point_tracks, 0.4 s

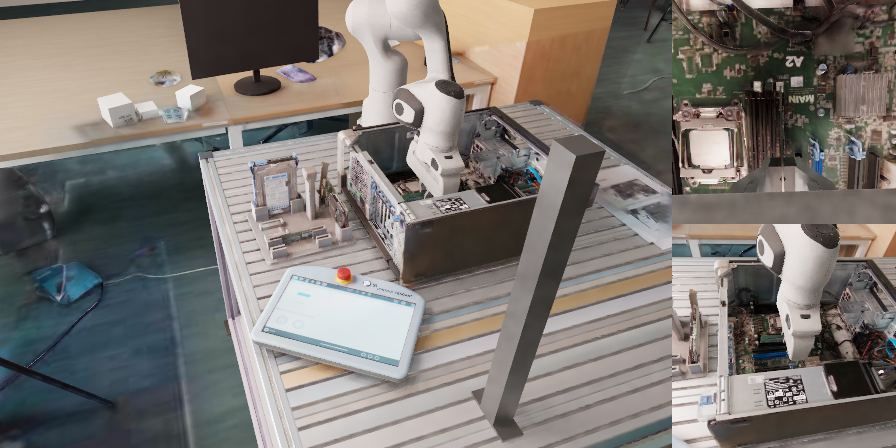R 225 -75 1346, -9 79 61, 32 60 -73, 1. Camera 812, 0 -80 -60
0: (435.2, 152.5, 1.274)
1: (423.8, 191.8, 1.354)
2: (427.6, 196.6, 1.339)

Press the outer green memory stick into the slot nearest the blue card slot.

0: (430.0, 154.4, 1.275)
1: (422.2, 193.7, 1.357)
2: (425.6, 198.1, 1.342)
